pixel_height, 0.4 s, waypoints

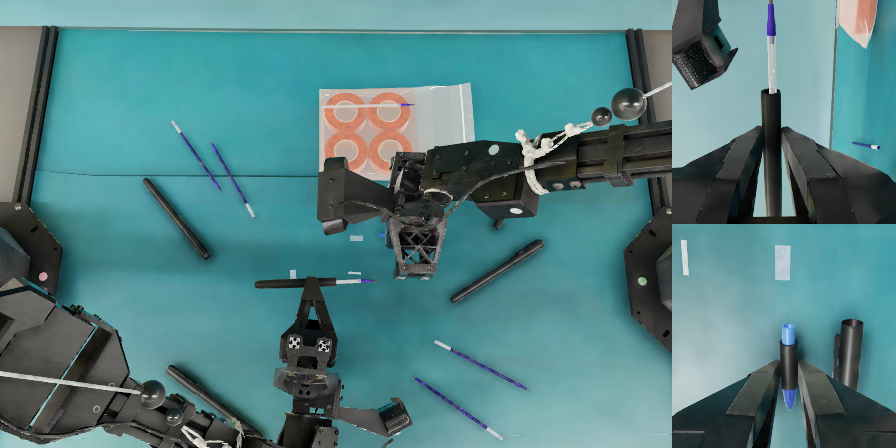R 82 786 233, -12 99 0, -1 0 100, 8. L -24 700 140, 11 -1 99, -4 100 2, 9. Camera 801, 0 95 30, 100 0 0

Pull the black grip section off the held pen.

R398231014501501501512 L315292103500501500491
